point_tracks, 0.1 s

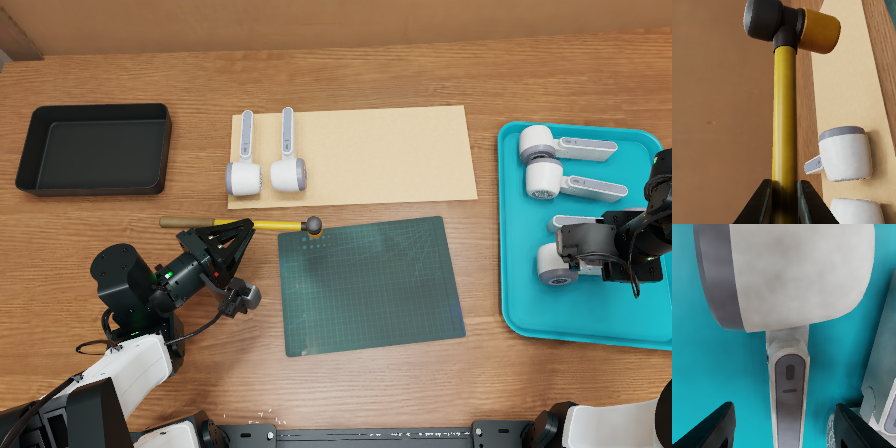R 429 56 746, 13 30 95, 5 -95 30, 48. L -134 9 704, 70 -60 39, 0 54 84, 13. Camera 801, -2 -35 -94
0: (644.6, 238.8, 0.632)
1: (610.1, 280.5, 0.736)
2: (604.9, 238.6, 0.756)
10: (178.8, 281.5, 0.657)
11: (247.6, 235.5, 0.717)
12: (244.0, 223.7, 0.690)

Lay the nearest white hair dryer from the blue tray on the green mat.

0: (633.1, 237.9, 0.658)
1: (601.1, 282.7, 0.757)
2: (594.6, 243.5, 0.781)
10: (178.7, 281.4, 0.657)
11: (246.8, 233.1, 0.712)
12: (244.6, 226.0, 0.695)
